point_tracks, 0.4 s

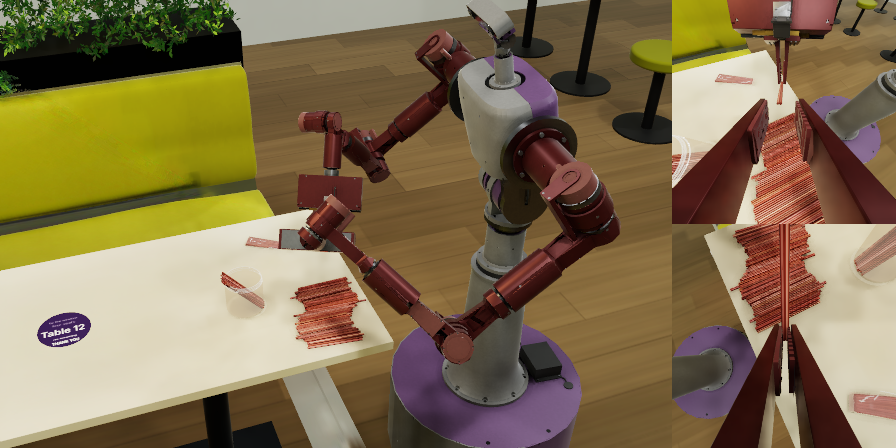R -21 37 1994, -6 100 0, -99 -6 9, 3. L -32 45 1838, 7 6 100, 100 5 -7, 22. Base. Camera 1255, 0 -83 -56
0: (330.5, 191.3, 1.994)
1: (332.4, 238.8, 1.993)
2: (323.3, 238.2, 1.995)
10: (317.7, 241.4, 1.719)
11: (331.3, 243.8, 1.837)
12: (313.5, 242.8, 1.840)
base: (0.000, 0.000, 0.000)

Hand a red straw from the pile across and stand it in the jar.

0: (330.8, 191.2, 1.993)
1: (332.4, 238.6, 1.992)
2: (324.3, 238.2, 1.993)
10: (317.8, 241.2, 1.720)
11: (330.8, 243.6, 1.838)
12: (314.1, 242.7, 1.841)
